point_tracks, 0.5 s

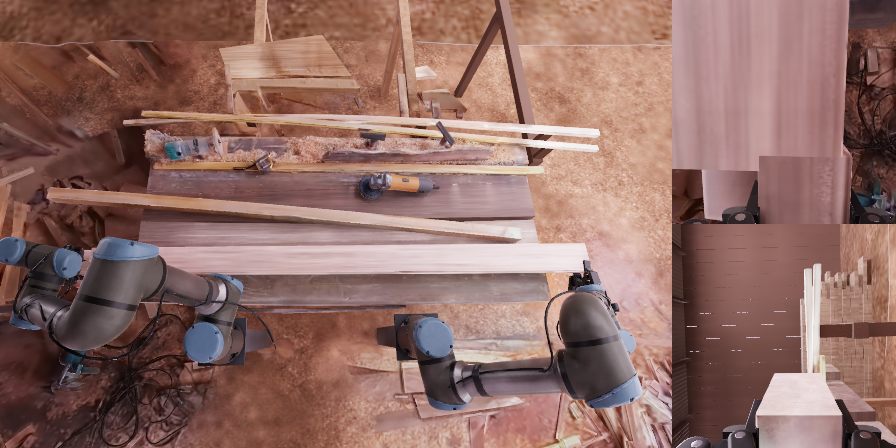R 894 147 1302, 11 -94 31, -3 30 95, 47. L -890 160 1258, -1 30 95, 1 95 -30, 49. Camera 1357, 2 -30 -95
0: (585.0, 297.7, 1.265)
1: (588.2, 262.6, 1.270)
2: (575.6, 266.3, 1.333)
10: (57.9, 262.8, 1.143)
11: (80.8, 279.3, 1.247)
12: (84.7, 259.9, 1.268)

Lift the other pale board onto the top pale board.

0: (585.1, 298.9, 1.267)
1: (584.5, 265.0, 1.291)
2: (579.6, 266.4, 1.317)
10: (59.3, 264.5, 1.149)
11: (83.0, 275.1, 1.259)
12: (84.6, 267.1, 1.268)
